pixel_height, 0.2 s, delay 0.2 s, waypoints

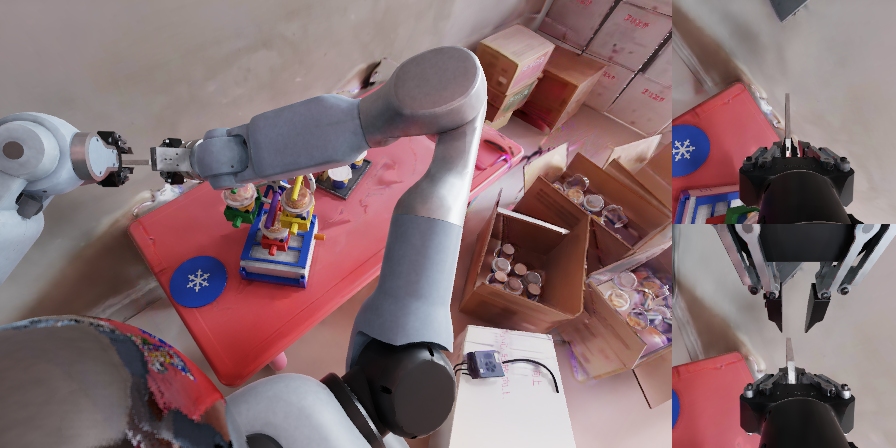R -401 583 549, -74 50 45, 1 -66 75, 11. L -403 515 488, -21 72 66, 1 -67 74, 26. Camera 883, 0 83 55, 100 0 0

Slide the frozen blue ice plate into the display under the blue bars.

R155163300500500499489 L146185272501531531501
